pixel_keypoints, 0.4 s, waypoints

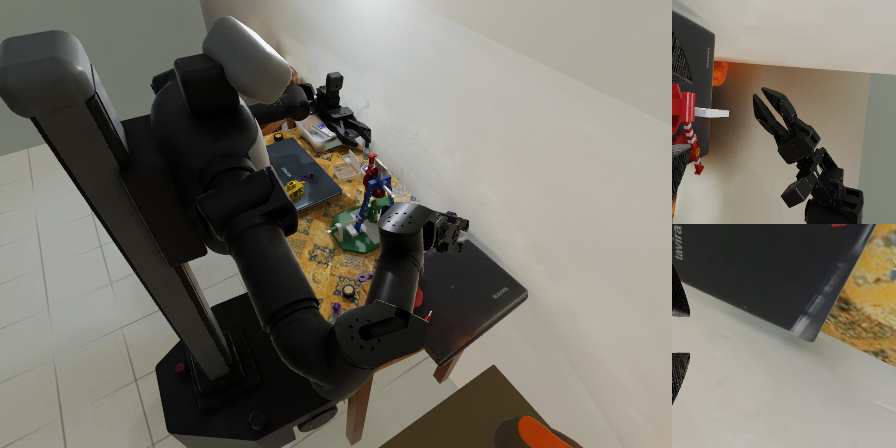R 317 31 964, 57 10 81, 26 -96 -6, 25. L 80 -247 1166, 49 65 -57, -87 31 -39, 41. Camera 959, 0 -67 -74

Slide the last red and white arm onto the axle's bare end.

R610523479629541475623510489 L507349501516382499536375502
